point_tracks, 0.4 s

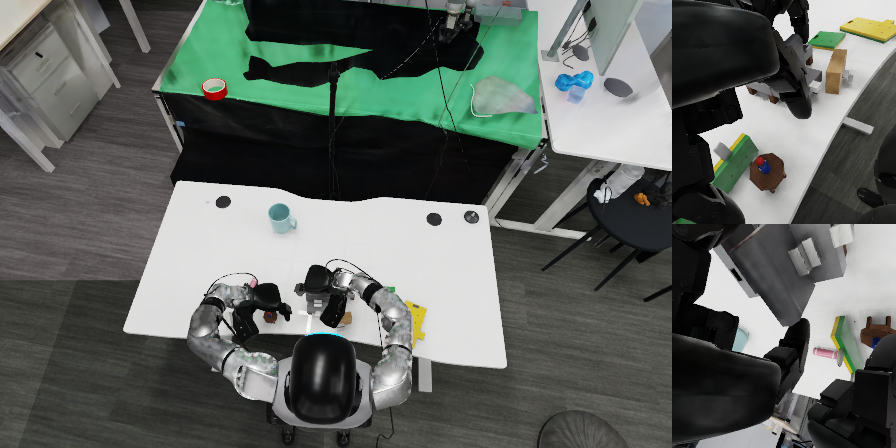R -58 223 1220, -2 53 85, -100 -3 0, 88, tips -15 32 131, -16 134 130, -48 45 63. L -199 287 1180, -8 67 74, -100 -2 -8, 90, tips 0 -32 132, -3 -139 131, -40 -46 63. Camera 1255, 2 -51 -86
0: (316.3, 280.5, 1.118)
1: (334.8, 296.7, 1.220)
2: (299.9, 295.7, 1.220)
3: (-0.015, 0.032, 0.131)
4: (-0.016, 0.134, 0.130)
5: (-0.048, 0.045, 0.063)
10: (267.4, 299.0, 1.091)
11: (250.7, 320.1, 1.176)
12: (288.0, 320.2, 1.185)
13: (0.000, -0.032, 0.132)
14: (-0.003, -0.139, 0.131)
15: (-0.040, -0.046, 0.063)

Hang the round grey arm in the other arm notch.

0: (316.2, 279.6, 1.111)
1: (335.6, 295.7, 1.214)
2: (298.2, 294.6, 1.213)
10: (267.4, 299.1, 1.091)
11: (249.9, 320.1, 1.175)
12: (288.8, 320.2, 1.185)
13: (0.000, -0.033, 0.132)
14: (-0.003, -0.138, 0.131)
